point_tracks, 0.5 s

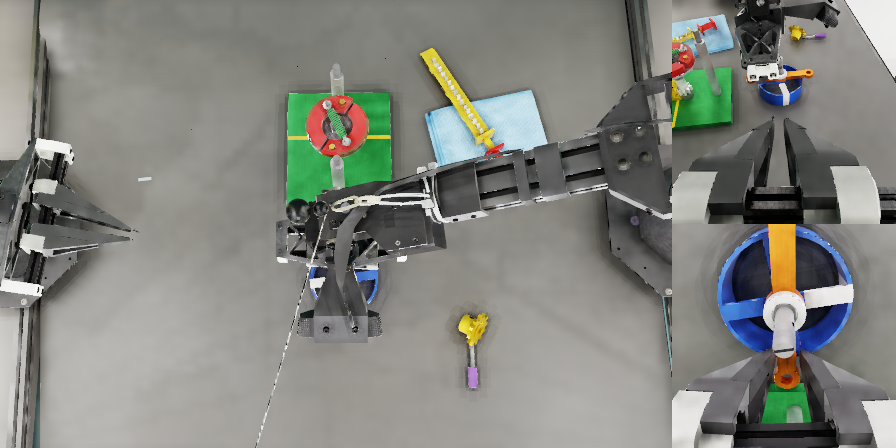R 10 34 765, 4 20 98, -100 1 4, 14. L -225 9 609, 93 19 31, -13 97 -20, 5. Camera 805, -3 -20 -98
0: (340.7, 233.0, 0.647)
1: (356.4, 249.9, 0.764)
2: (330.5, 250.1, 0.765)
10: (-10.0, 209.9, 0.572)
11: (116.5, 244.4, 0.607)
12: (121.4, 221.0, 0.611)

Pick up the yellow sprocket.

0: (340.0, 232.9, 0.647)
1: (361.4, 249.8, 0.764)
2: (324.0, 250.2, 0.765)
10: (-10.0, 209.9, 0.572)
11: (116.5, 244.1, 0.607)
12: (121.4, 221.3, 0.611)
